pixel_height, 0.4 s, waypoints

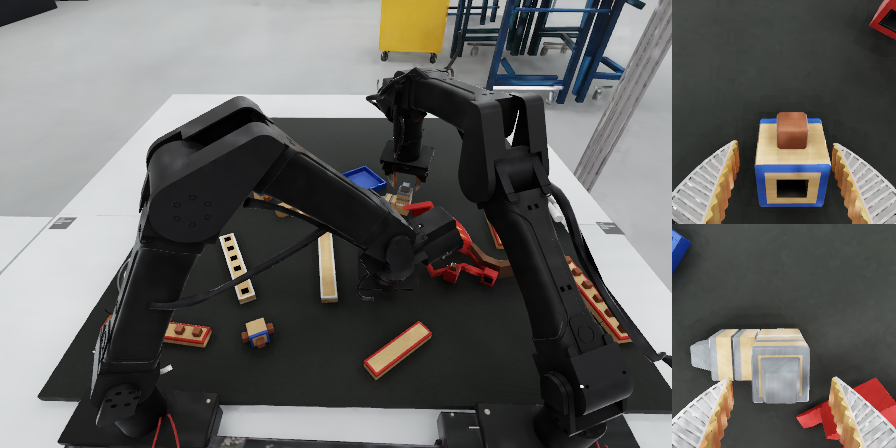R 155 474 691, 11 97 21, 92 -2 -39, 48. L 85 529 461, 3 82 58, 100 -1 -4, 47. Camera 566, -1 66 76, 100 1 0

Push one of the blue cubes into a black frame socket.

R405182097499498500499 L385272054500500499501
